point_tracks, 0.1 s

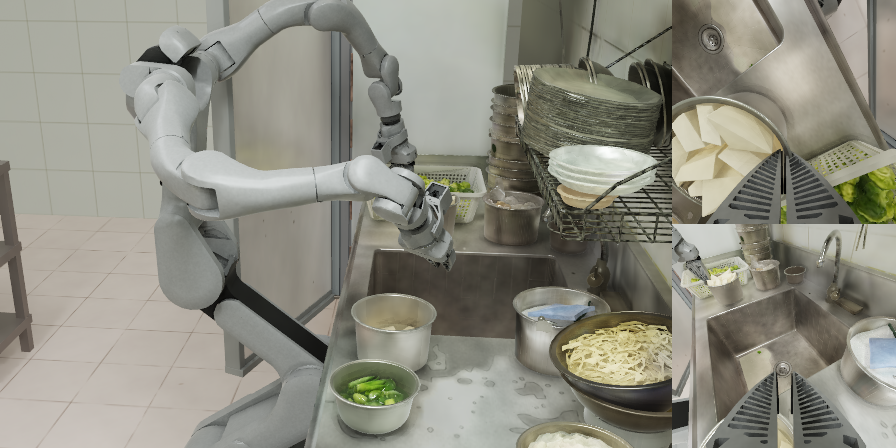R 223 82 1667, 34 40 85, 83 30 -47, 18. L 208 -84 2365, 22 86 46, -78 -13 61, 2. Camera 851, 0 -94 -34
0: (429.1, 241.5, 1.565)
1: (434.8, 260.4, 1.676)
2: (451.0, 266.1, 1.658)
10: (398.8, 159.3, 2.309)
11: (403.0, 195.2, 2.371)
12: (409.3, 196.1, 2.358)

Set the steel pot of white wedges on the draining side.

0: (438.7, 221.9, 1.591)
1: (442.4, 242.6, 1.702)
2: (458.0, 247.6, 1.686)
10: (399.5, 152.7, 2.282)
11: (405.5, 189.9, 2.339)
12: (410.7, 190.7, 2.325)
